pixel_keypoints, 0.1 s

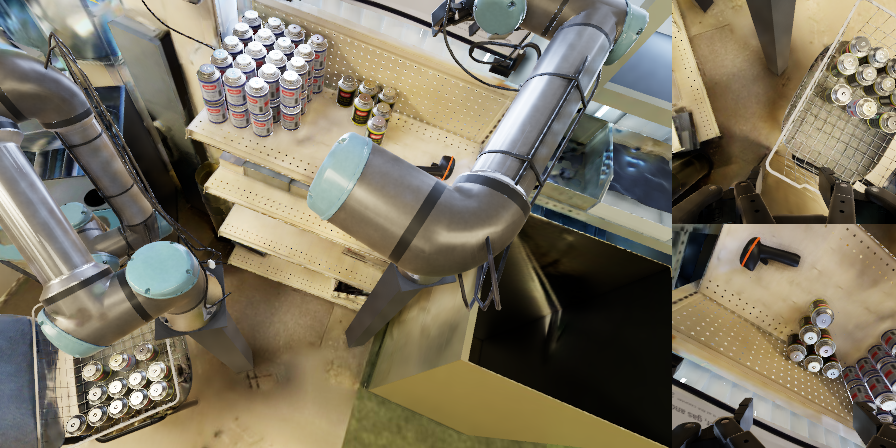R 264 -438 794, -20 -1 98, -97 12 -20, 88. L -677 128 1117, -11 48 87, -61 66 -44, 57. Camera 876, 11 -48 -87

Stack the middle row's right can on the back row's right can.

R647166500637214501592215499 L281504481287539486308523479
